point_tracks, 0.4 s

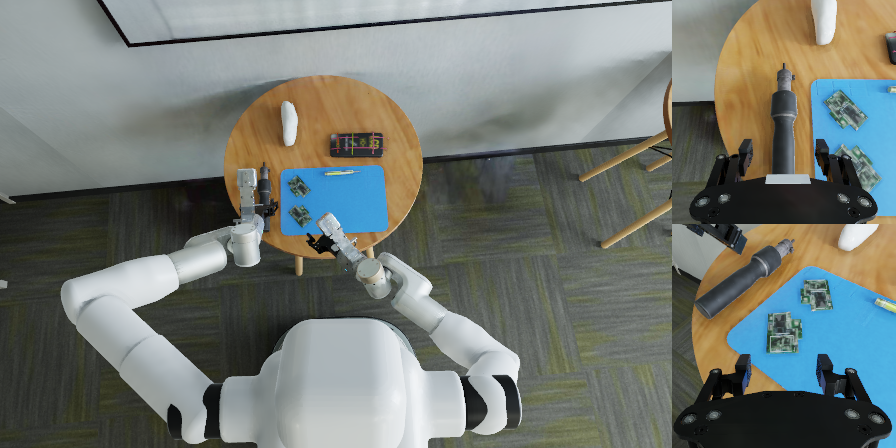R -46 18 1299, -53 -44 73, 76 -62 18, 51. L -206 -54 1296, -2 -39 92, 100 -6 0, 59. Camera 1319, -2 -30 -95
0: (342.9, 251.7, 1.211)
1: (308.9, 238.7, 1.292)
2: (329.1, 222.4, 1.305)
10: (253.7, 221.2, 1.186)
11: (274.4, 203.3, 1.296)
12: (245.1, 205.0, 1.296)

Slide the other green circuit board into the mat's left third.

done
